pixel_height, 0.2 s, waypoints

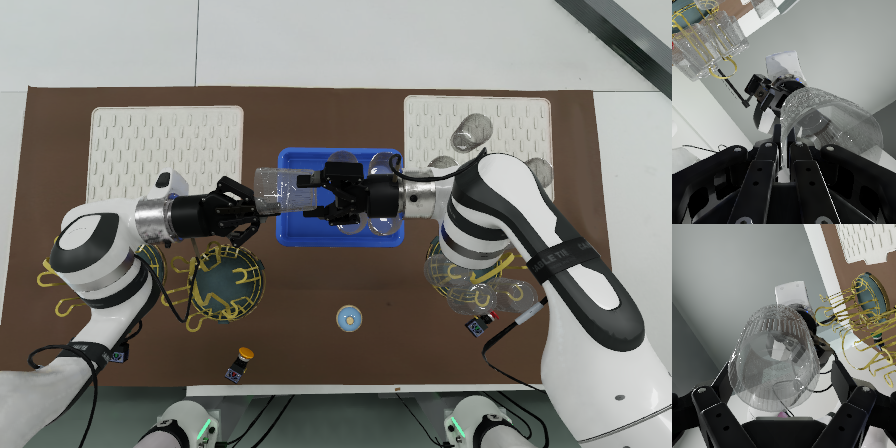R -52 540 107, -100 3 -2, 4 91 -41, 87. L -100 557 90, 100 -4 9, -9 -54 84, 7. Camera 856, 2 99 12, 100 -2 0

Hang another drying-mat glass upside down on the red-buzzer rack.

R300191320504500505501 L273208299500500501493
